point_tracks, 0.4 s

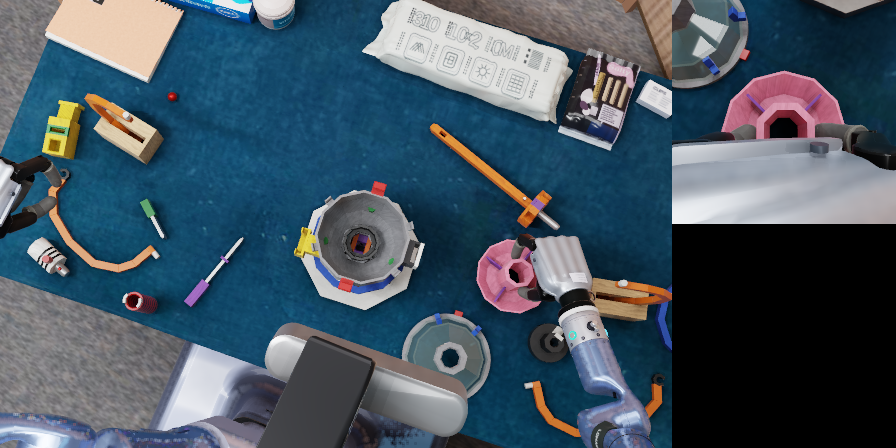R 306 82 1293, -50 21 84, -12 -98 17, 46, tips -23 74 135, -29 137 135, -29 84 76, -47 87 73, -63 88 64. L -388 -44 1075, 72 4 69, 29 -92 -26, 14, tips 31 90 131, 37 124 129, 36 85 76, 53 87 71, 71 91 66. Camera 1363, 0 -17 -99
0: (575.2, 261.3, 1.192)
1: (523.9, 293.3, 1.287)
2: (517.4, 254.2, 1.299)
3: (-0.023, 0.074, 0.135)
4: (-0.029, 0.137, 0.135)
5: (-0.029, 0.084, 0.076)
6: (-0.047, 0.087, 0.073)
7: (-0.063, 0.088, 0.064)
10: (-37.8, 185.6, 0.992)
11: (56.5, 180.2, 1.070)
12: (51.6, 203.3, 1.079)
13: (0.031, 0.090, 0.131)
14: (0.037, 0.124, 0.129)
15: (0.036, 0.085, 0.076)
16: (0.053, 0.087, 0.071)
17: (0.071, 0.091, 0.066)

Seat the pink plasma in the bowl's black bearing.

0: (574.5, 254.6, 1.148)
1: (519.3, 275.2, 1.247)
2: (516.9, 262.9, 1.250)
10: (-37.7, 185.7, 0.992)
11: (57.0, 178.2, 1.070)
12: (51.3, 205.3, 1.080)
13: (0.031, 0.091, 0.130)
